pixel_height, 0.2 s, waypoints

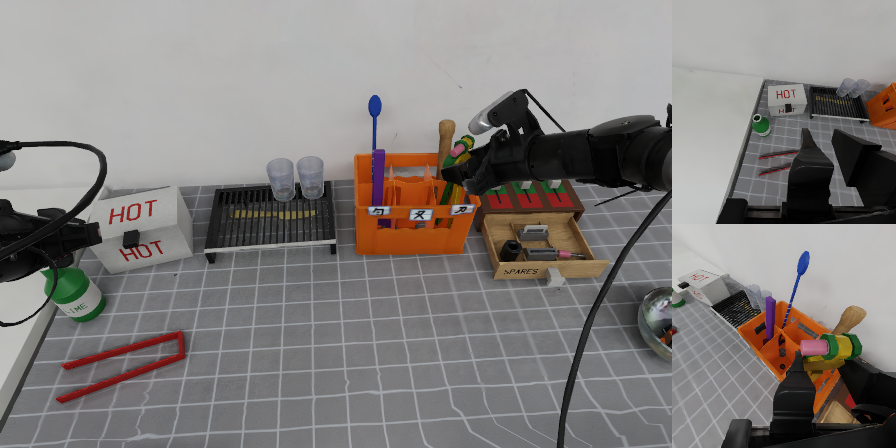R 178 413 479, -56 59 58, 73 2 68, 48. L -300 312 273, -9 67 74, 99 0 12, 29. Camera 589, -3 75 66, 100 3 0

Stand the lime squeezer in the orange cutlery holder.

R456175159499498500455 L059233277500500500501
